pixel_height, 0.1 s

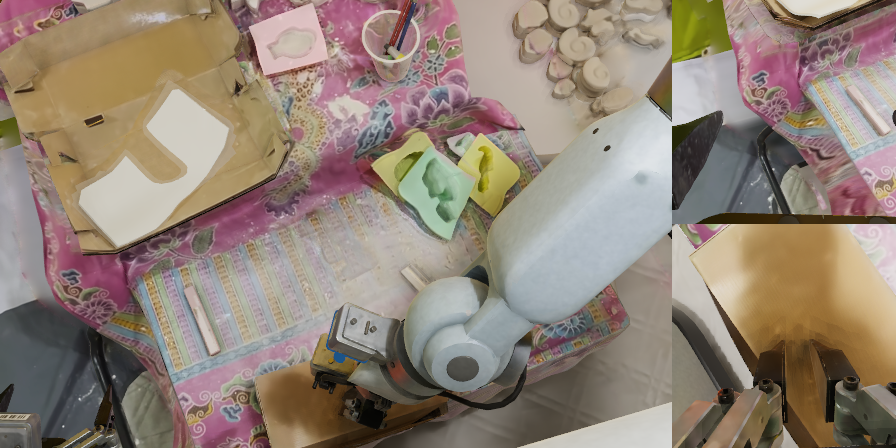R 11 937 125, -32 94 -9, 26 17 95, 17. L -290 819 130, 0 57 82, 100 1 -1, 101. Camera 1004, 0 93 36, 100 0 0

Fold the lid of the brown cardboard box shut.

R345407063499501500502
